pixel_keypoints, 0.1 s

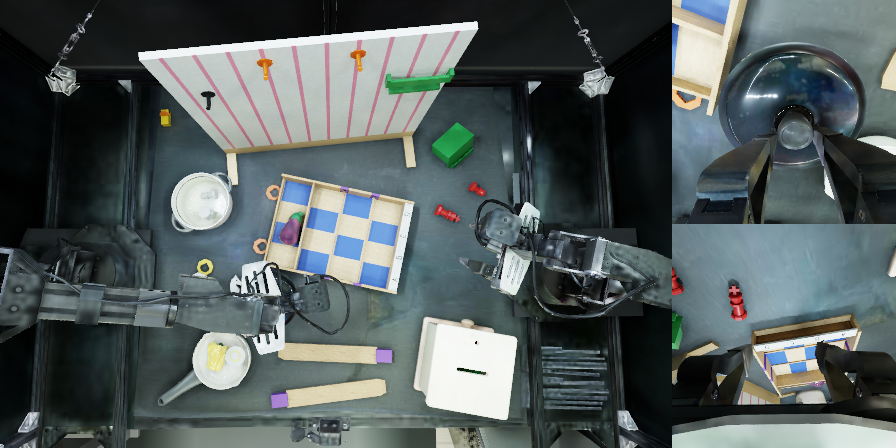R 254 37 726, -55 -6 83, -37 91 -18, 59. L -135 150 757, -5 11 99, 21 97 -10, 24. Camera 855, 1 -11 -99

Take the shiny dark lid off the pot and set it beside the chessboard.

R701541500644501500631559500 L425634506436631507435616504
